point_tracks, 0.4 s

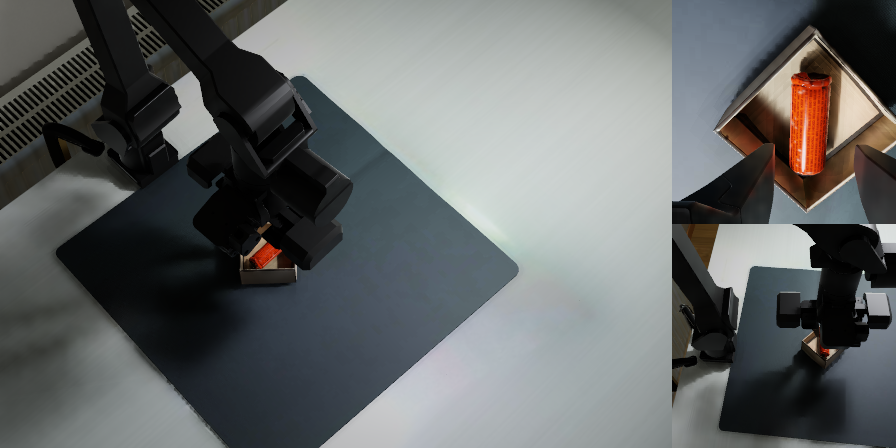R -78 8 1334, -1 50 86, -73 -59 34, 31. Camera 1223, 0 -51 -86
0: (262.2, 174.4, 1.230)
1: (283.3, 244.6, 1.326)
2: (251.4, 218.3, 1.343)

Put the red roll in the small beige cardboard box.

0: (261.1, 161.5, 1.209)
1: (291.9, 241.5, 1.299)
2: (241.2, 199.6, 1.326)
